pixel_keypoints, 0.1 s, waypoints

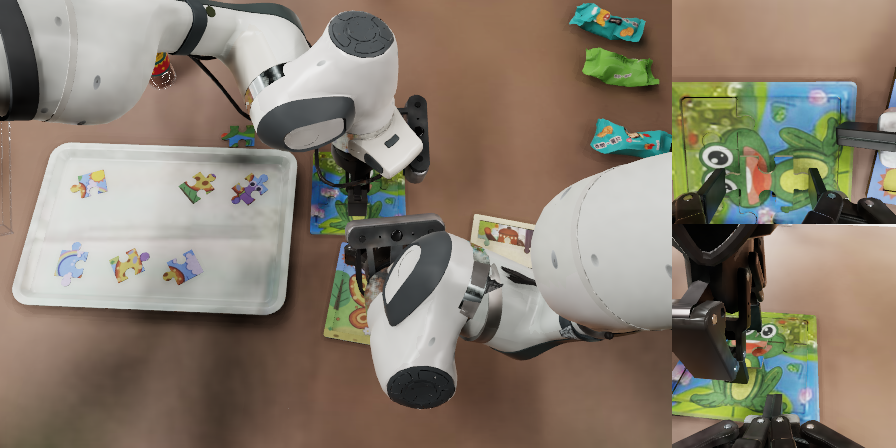R 71 9 924, -4 -44 90, 100 -7 2, 0. L 33 -52 956, 1 43 90, -2 90 -43, 68. Camera 861, -1 -42 -91

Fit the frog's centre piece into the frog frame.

R556575516540519515553518515 L521389496520470507520430488
